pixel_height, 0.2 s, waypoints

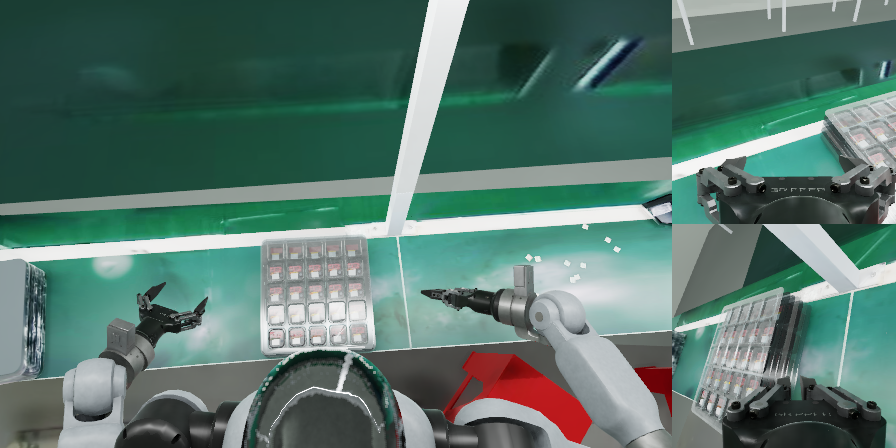R 201 1152 312, -75 58 32, 66 70 27, 11. L -334 1091 302, 27 59 76, 95 -2 -32, 102. Camera 1287, -1 92 39, 100 1 0

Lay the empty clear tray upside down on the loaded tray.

R415289121488495513499
